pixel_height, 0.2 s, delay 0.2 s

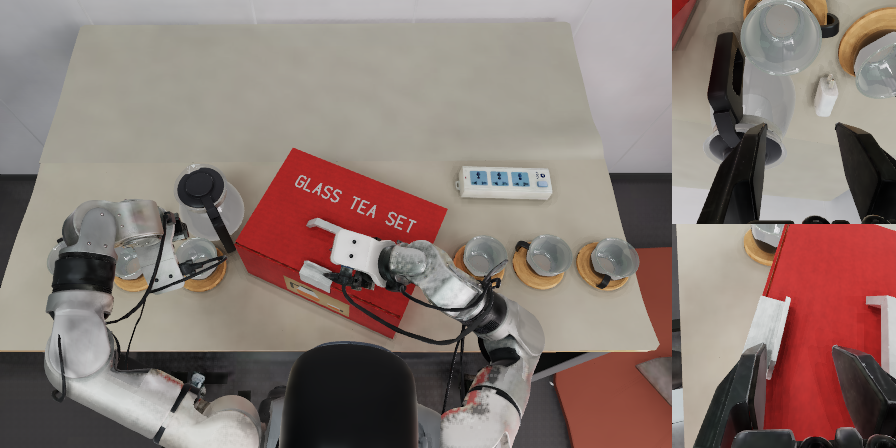R -11 720 277, -74 62 27, 20 -18 96, 36. L -273 710 317, -9 94 33, -96 0 -27, 40. Camera 876, -1 90 43, 100 1 0

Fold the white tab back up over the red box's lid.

R360257224500500499519 L168238166500500500501
